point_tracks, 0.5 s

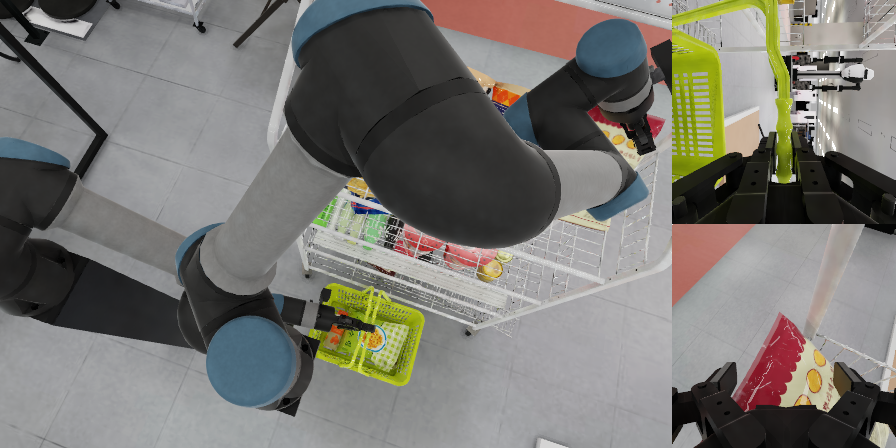R 547 -180 776, 64 19 75, 14 92 -36, 85. L 94 304 1234, 97 23 4, 11 -31 -94, 12. Camera 1710, 0 -33 -94
0: (625.3, 99.1, 0.686)
1: (622.6, 102.8, 0.795)
2: (645.1, 150.6, 0.757)
10: (328.1, 318.9, 1.229)
11: (369.1, 327.6, 1.219)
12: (367.0, 328.4, 1.250)

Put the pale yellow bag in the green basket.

0: (631.8, 106.2, 0.652)
1: (623.9, 114.0, 0.765)
2: (635.6, 166.7, 0.732)
10: (328.1, 318.9, 1.229)
11: (368.7, 327.8, 1.225)
12: (367.4, 328.3, 1.244)
